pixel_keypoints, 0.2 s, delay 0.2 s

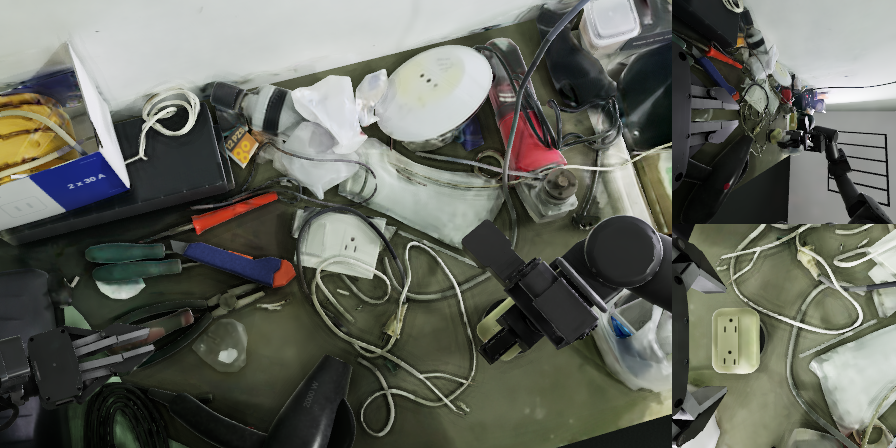R 251 140 1150, 0 27 96, 76 -62 17, 107. L -235 143 994, 88 -23 41, 35 90 -24, 15. Camera 1199, 0 -26 -96

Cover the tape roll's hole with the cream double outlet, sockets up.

R706624477651692480719602480 L201725500310703500300656501
